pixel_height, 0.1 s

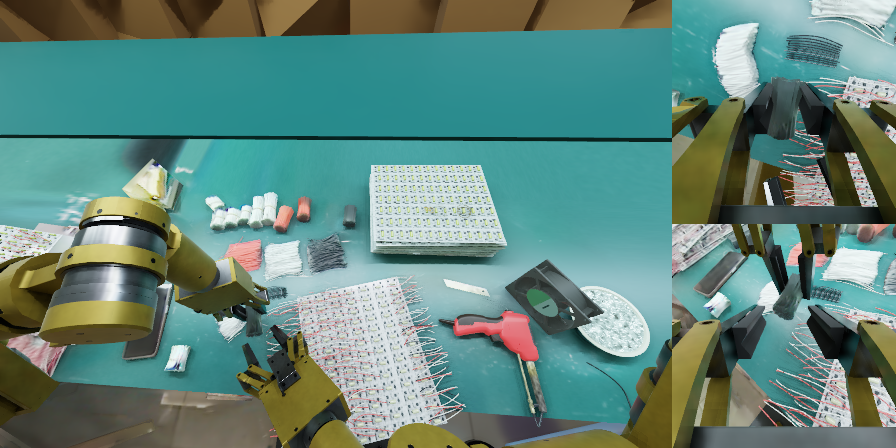R -160 532 81, -56 65 52, 78 20 59, 44. L -200 567 146, -2 100 5, 94 0 33, 25. Camera 626, -4 84 53, 100 4 0

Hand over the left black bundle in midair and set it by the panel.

R296334099498510489502 L253311059500500500485
